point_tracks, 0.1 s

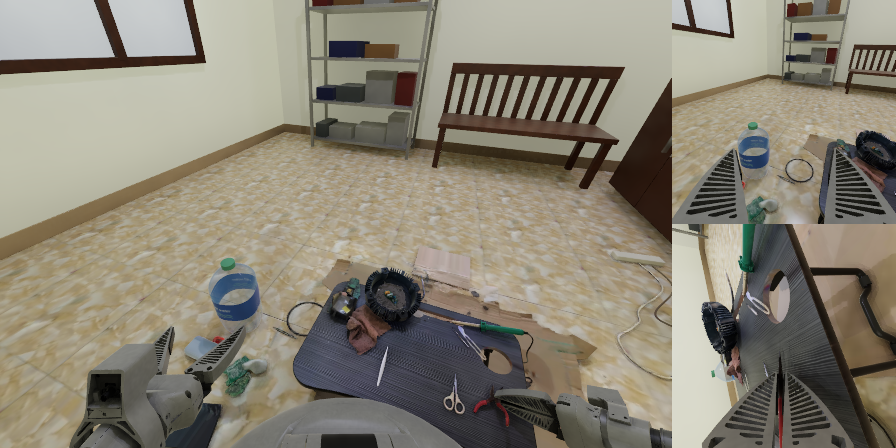R 398 417 648, -63 16 76, 33 94 7, 7. L -233 196 488, 0 -23 97, 100 -3 -1, 119. Base. Camera 727, 1 -84 -55
0: (566.6, 417.9, 0.556)
1: (500.9, 393.4, 0.647)
2: (504.1, 403.5, 0.649)
10: (165.9, 387.8, 0.371)
11: (245.0, 332.2, 0.488)
12: (168.1, 334.0, 0.488)
base: (0.000, 0.000, 0.000)

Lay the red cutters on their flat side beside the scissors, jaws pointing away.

0: (566.1, 416.6, 0.558)
1: (501.0, 393.2, 0.649)
2: (503.4, 400.9, 0.650)
10: (165.9, 387.8, 0.371)
11: (245.0, 332.2, 0.488)
12: (168.1, 334.0, 0.489)
